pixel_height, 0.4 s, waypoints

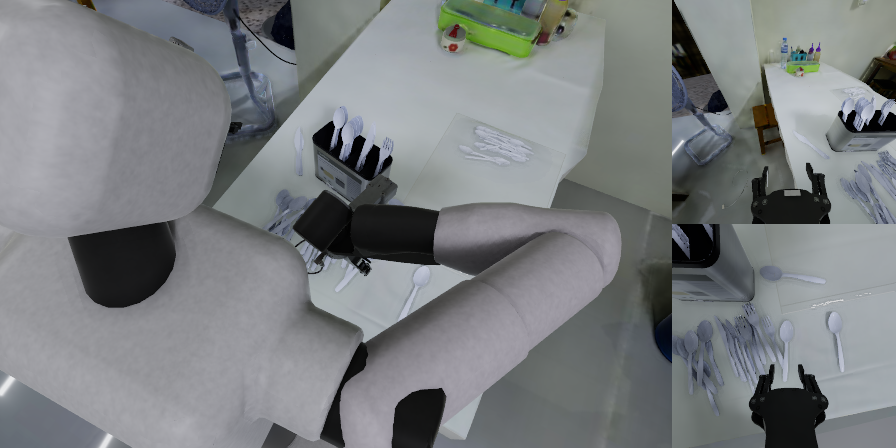R 34 773 384, 19 96 20, 74 0 -67, 44. L -252 693 704, 55 59 59, 75 -3 -66, 70. Camera 839, 0 85 52, 100 0 0

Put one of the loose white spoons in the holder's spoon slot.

R370250046500502501495
